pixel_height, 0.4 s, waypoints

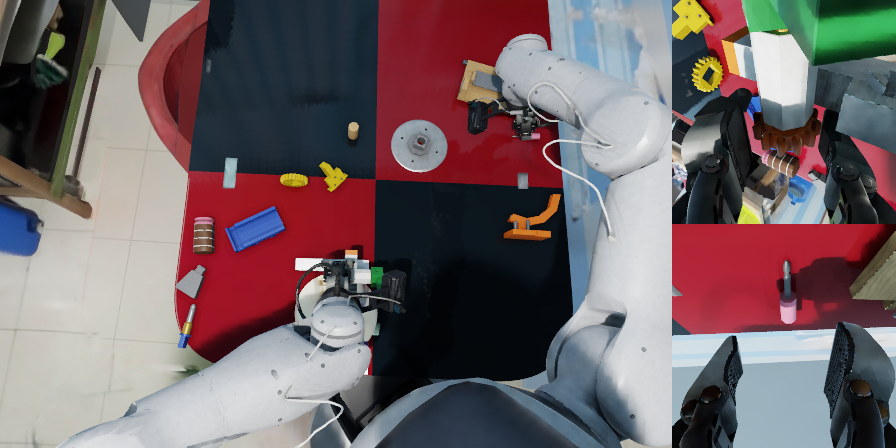R 444 931 449, 39 92 -4, 10 0 99, 57. L -2 841 89, 0 87 50, -3 50 -87, 42. Camera 994, 0 97 22, 100 0 0

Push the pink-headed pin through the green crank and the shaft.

R527126060500500500501 L336275153500500500459
